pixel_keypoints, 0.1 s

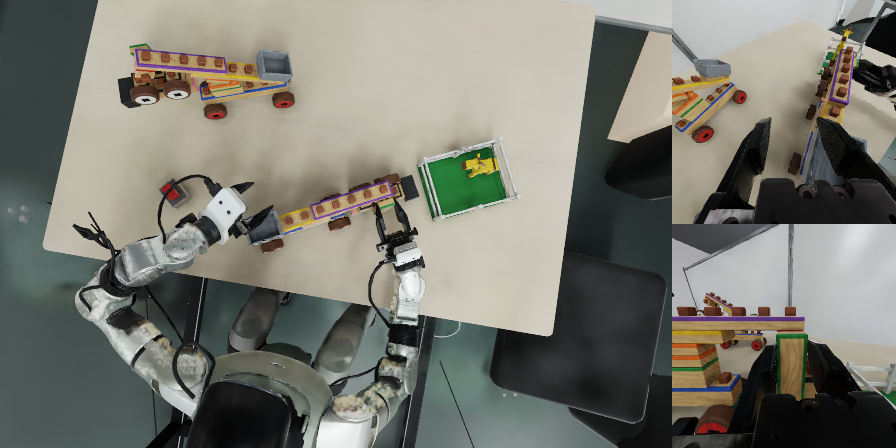R 101 -34 803, -31 -93 -20, 95 -32 2, 31. L -139 -48 727, 64 -53 56, 65 76 -3, 51. Camera 935, 0 -7 -100

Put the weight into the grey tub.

R566556500545477500555473500 L353524500420479489391440489
